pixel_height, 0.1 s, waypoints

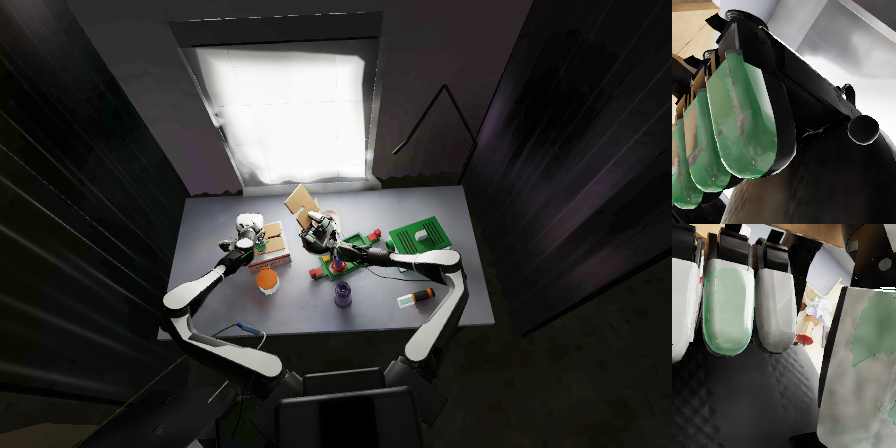R -119 1046 657, -10 -21 97, 69 -72 -8, 7, tips 47 88 66, 47 55 69, 23 73 8, 36 71 -7, 49 71 -22. L -313 1178 626, 38 92 7, -25 2 97, 47, tips 26 -109 77, 27 -35 81, 18 -73 13, 35 -70 1, 50 -70 -13. Camera 1280, -2 86 51, 100 2 0

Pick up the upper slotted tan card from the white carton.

R311217234488518520493t500500500i500500500l500500500 L260242103499500499498t500499500i500500500m500500500
